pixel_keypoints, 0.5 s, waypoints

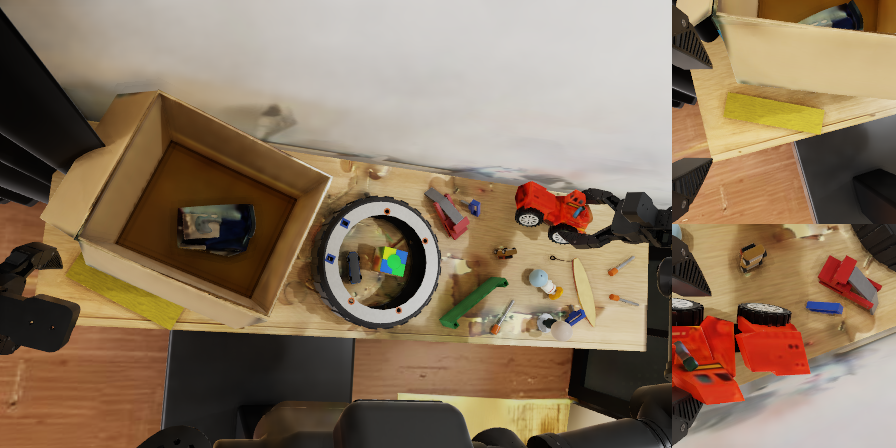R 534 -16 1102, -56 -7 83, 38 -91 17, 80. L -404 96 648, -15 7 99, -33 94 -11, 82. Camera 1019, 28 -7 -96

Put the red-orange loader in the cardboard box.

R775486324708508342713466336 L182578735208612700240535694
